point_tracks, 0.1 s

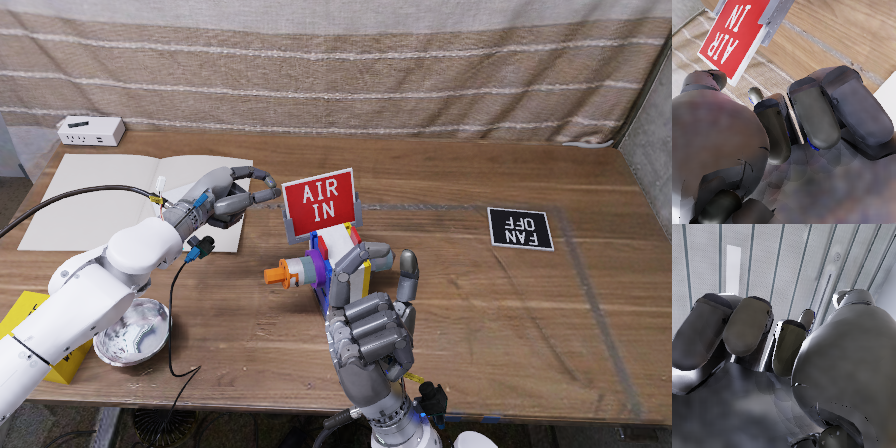R 61 29 497, 38 -92 -12, 72 22 65, 27, tips -14 -148 235, -10 -179 233, 4 -138 136, 28 -137 128, 36 -151 114. L -108 -61 853, 91 11 40, -32 -43 84, 27, tips -55 149 221, -51 183 221, -24 140 124, -1 144 121, 16 150 113. Camera 824, 1 -66 -75
0: (350.5, 357.3, 0.511)
1: (380.6, 248.6, 0.482)
2: (410.5, 257.0, 0.513)
3: (-0.014, -0.148, 0.235)
4: (-0.010, -0.179, 0.233)
5: (0.004, -0.138, 0.136)
6: (0.028, -0.137, 0.128)
7: (0.036, -0.151, 0.114)
10: (204.4, 179.0, 0.805)
11: (271.4, 184.3, 0.873)
12: (277.2, 194.2, 0.833)
13: (-0.055, 0.149, 0.221)
14: (-0.051, 0.183, 0.221)
15: (-0.024, 0.140, 0.124)
16: (-0.001, 0.144, 0.121)
17: (0.016, 0.150, 0.113)

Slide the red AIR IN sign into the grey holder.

0: (350.4, 357.1, 0.511)
1: (379.6, 248.3, 0.481)
2: (411.2, 257.1, 0.514)
4: (-0.010, -0.178, 0.233)
10: (194.0, 177.7, 0.799)
11: (262.3, 182.5, 0.868)
12: (268.0, 193.1, 0.826)
